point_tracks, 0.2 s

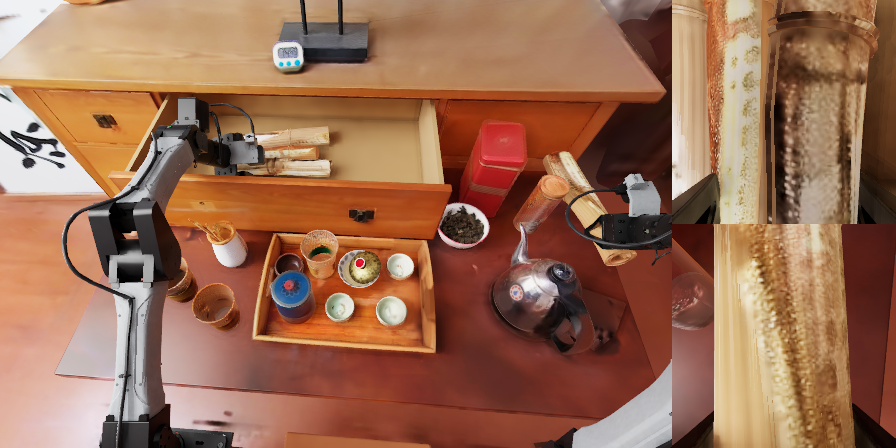R 554 16 722, -4 3 100, 100 -2 4, 53. L -226 -158 898, 44 1 90, 10 99 -6, 65. Camera 698, -3 -56 -83
0: (658.9, 231.1, 0.602)
1: (586.0, 232.0, 0.721)
2: (620.3, 231.3, 0.723)
10: (213.2, 153.7, 0.790)
11: (249.8, 179.1, 0.895)
12: (247.1, 146.6, 0.900)

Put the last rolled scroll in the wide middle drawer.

0: (692.1, 217.7, 0.548)
1: (610.3, 215.7, 0.666)
2: (642.4, 213.5, 0.668)
10: (212.7, 153.1, 0.787)
11: (249.7, 178.5, 0.892)
12: (246.9, 145.6, 0.897)
